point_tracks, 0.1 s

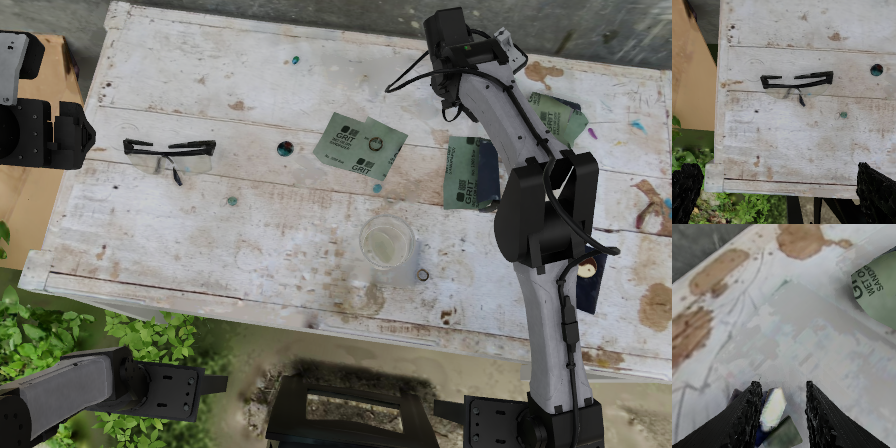R 270 -237 900, 52 -10 85, 58 77 -26, 29. L -328 -103 556, 3 -16 99, 100 9 -2, 94. Camera 806, 1 -30 -95
0: (463.5, 85.9, 0.798)
1: (474.2, 85.7, 0.906)
2: (491.7, 104.4, 0.894)
10: (-34.8, 129.3, 0.438)
11: (96.8, 137.3, 0.556)
12: (-2.1, 128.8, 0.557)

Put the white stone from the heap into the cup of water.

0: (461.6, 87.0, 0.800)
1: (470.6, 87.1, 0.910)
2: (488.5, 105.7, 0.897)
10: (-34.9, 129.4, 0.438)
11: (96.8, 137.4, 0.555)
12: (-2.2, 128.8, 0.557)
